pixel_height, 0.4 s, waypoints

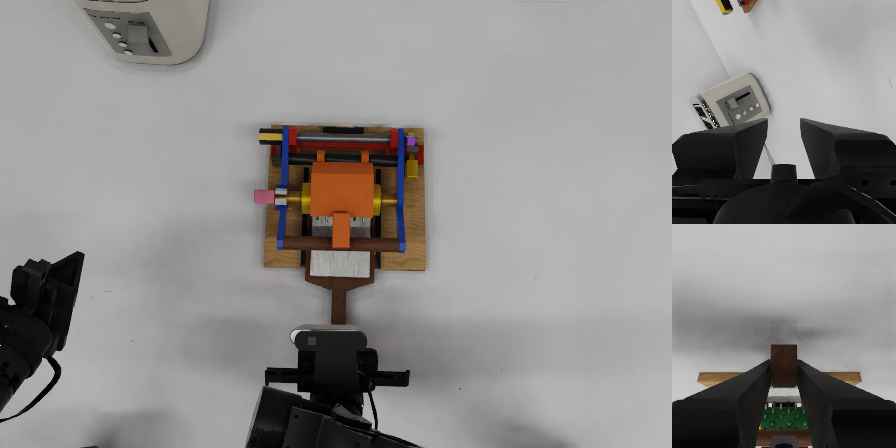R 6 729 19, 2 81 59, -100 0 3, 20. L -283 584 90, 15 62 77, -42 74 -52, 30. Camera 759, 0 97 24, 100 0 0

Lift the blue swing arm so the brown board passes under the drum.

R341351028496499499480 L075271174500500500501
